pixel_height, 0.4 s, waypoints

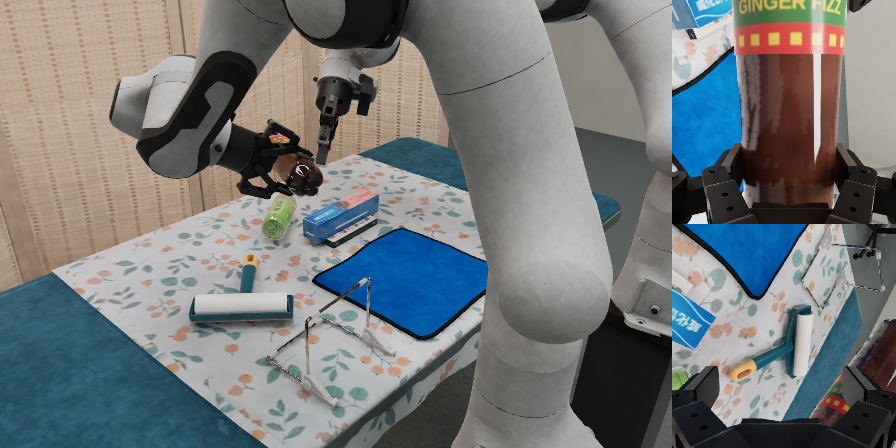R -31 452 1159, -20 64 -74, 6 -75 -66, 85. L -69 425 983, 80 50 33, 46 -86 20, 59. Camera 662, 0 47 88, 100 0 0

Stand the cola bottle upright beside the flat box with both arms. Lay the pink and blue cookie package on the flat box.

R313142237458538493500 L298173237500500500460
